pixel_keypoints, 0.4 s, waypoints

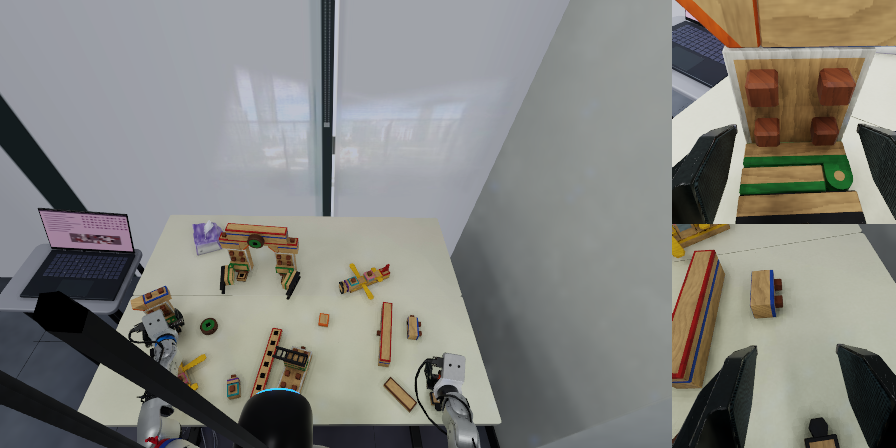R 269 370 859, 7 -26 96, 99 15 -3, 46. L -515 276 962, -50 -40 77, 86 -35 37, 73. Camera 1000, 2 -68 -73

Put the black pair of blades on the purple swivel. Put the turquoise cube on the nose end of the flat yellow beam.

R622803495593741494621745495 L329683447341629451310650453
